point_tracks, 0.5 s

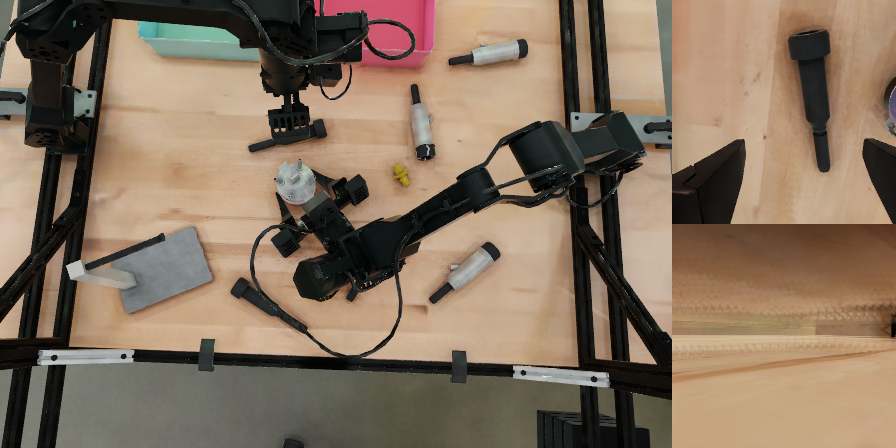R -66 -63 886, -58 -70 43, -80 59 -11, 64. L -76 -193 818, -2 20 98, 10 98 -19, 57. Camera 884, 0 -20 -98
0: (338.3, 236.7, 0.835)
1: (317.2, 172.7, 0.891)
2: (277.6, 201.5, 0.881)
10: (281.7, 63.2, 0.700)
11: (290.1, 124.2, 0.811)
12: (286.0, 78.6, 0.826)

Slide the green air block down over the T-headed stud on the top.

0: (338.3, 236.7, 0.835)
1: (307.5, 179.7, 0.888)
2: (287.4, 194.4, 0.883)
10: (267.1, 15.5, 0.719)
11: (292.1, 75.9, 0.831)
12: (257.5, 45.4, 0.841)
